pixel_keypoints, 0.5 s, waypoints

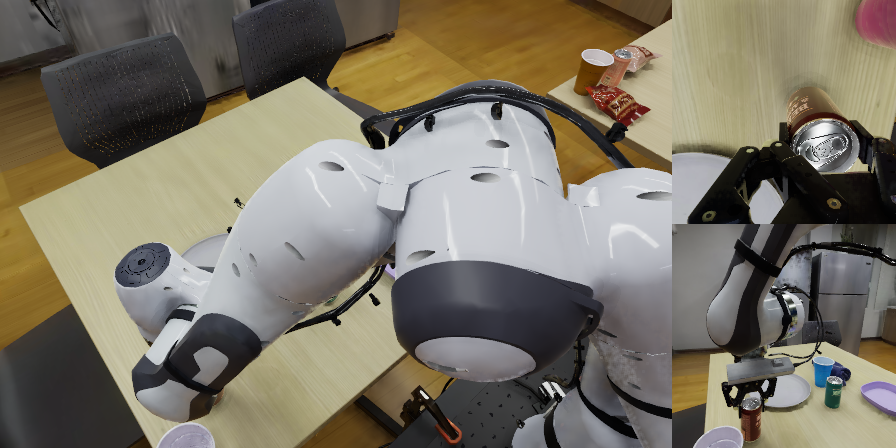R -234 266 839, -1 64 77, -75 50 -43, 58. Camera 907, 0 -64 -77

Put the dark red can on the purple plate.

R380642471404684464384705485
